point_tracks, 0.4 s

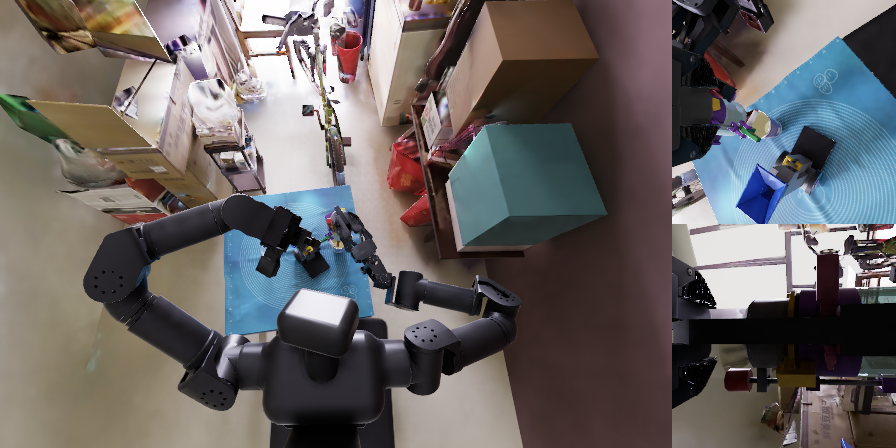R 24 -22 974, -50 -82 28, -87 47 -17, 16. L -75 56 897, 28 20 94, -85 -40 34, 0. Camera 1341, -1 -35 -94
0: (361.1, 246.9, 0.940)
1: (347.5, 215.3, 0.977)
2: (338.5, 220.1, 0.971)
10: (297.0, 235.3, 0.785)
11: (310.1, 240.1, 0.901)
12: (315.2, 242.8, 0.894)

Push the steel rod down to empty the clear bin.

0: (361.0, 246.9, 0.940)
1: (345.5, 216.3, 0.975)
2: (340.5, 219.0, 0.972)
10: (302.8, 225.6, 0.782)
11: (316.8, 233.0, 0.896)
12: (320.7, 237.1, 0.888)
